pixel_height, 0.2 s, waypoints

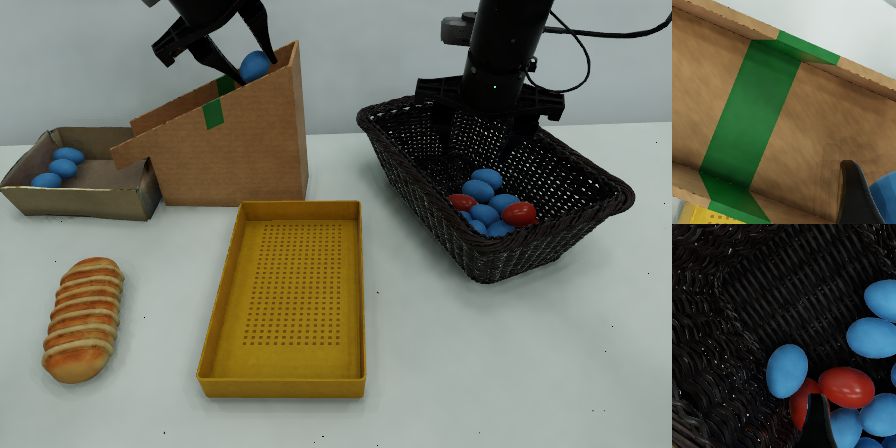R 150 310 478, 2 97 25, 98 4 -22, 54. L -101 231 538, 37 88 31, 82 -46 33, 36. Camera 416, -2 66 75, 100 2 0

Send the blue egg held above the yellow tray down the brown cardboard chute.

R483153092497505493501 L253062181506500502464
